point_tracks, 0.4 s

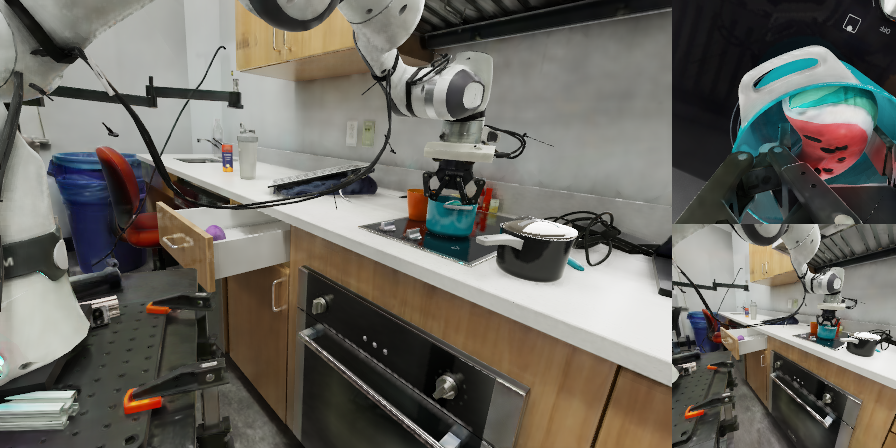R 272 -26 803, -3 93 37, -90 -18 39, 57. Camera 229, 6 -96 -27
0: (455.8, 164.3, 0.759)
1: (464.5, 216.1, 0.788)
2: (431.6, 210.6, 0.818)

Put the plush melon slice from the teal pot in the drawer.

0: (458.1, 149.0, 0.755)
1: (457.3, 201.0, 0.786)
2: (441.5, 198.6, 0.801)
